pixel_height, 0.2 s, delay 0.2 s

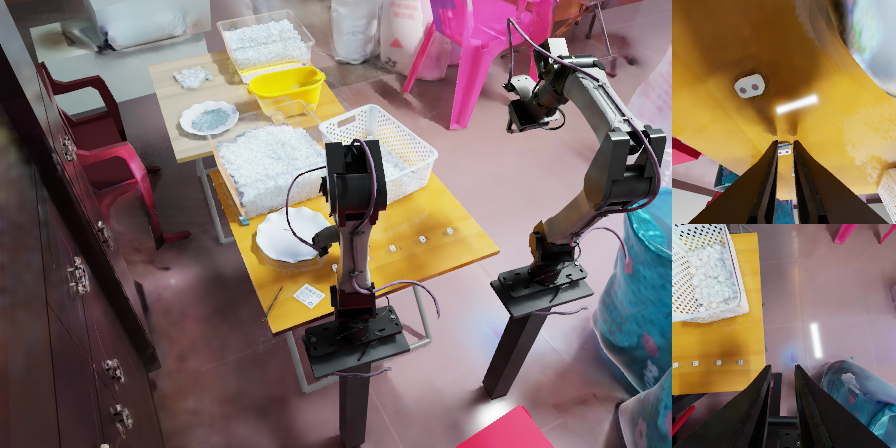R 419 732 1015, -17 87 45, 94 1 34, 23. L 48 969 829, 21 98 4, -13 -2 99, 15. Camera 991, 0 72 69, 100 1 0

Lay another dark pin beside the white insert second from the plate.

R516128259500500500500 L359257014497500499499
